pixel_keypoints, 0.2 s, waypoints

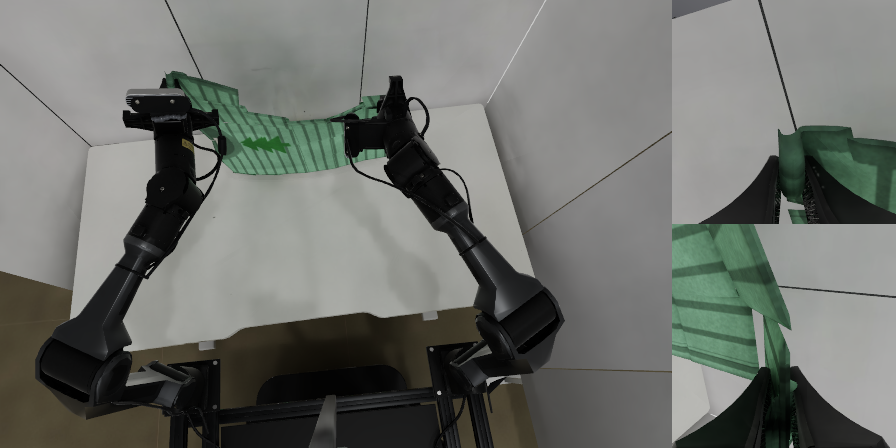R 94 -228 716, -7 -65 76, -5 -76 -65, 9. L -284 -236 655, -22 -88 43, 95 -10 29, 12. Camera 983, 0 -34 -94

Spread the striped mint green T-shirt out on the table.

R562367497548330493549315501 L340379496344298494332298499
